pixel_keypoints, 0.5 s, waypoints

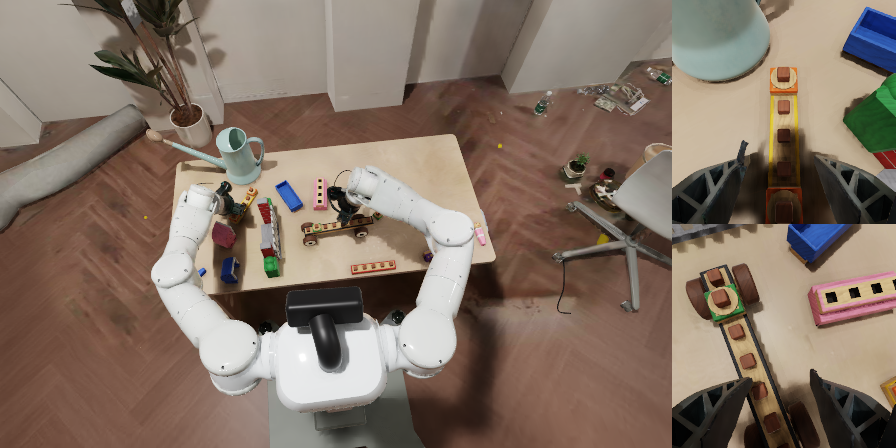R 23 -39 1365, -29 33 90, 21 -89 40, 45. L -376 -67 1446, 24 0 97, 90 37 -22, 51. Camera 1304, -2 -46 -89

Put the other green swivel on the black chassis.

R556465532536483536544468530 L384471500410479499392467501
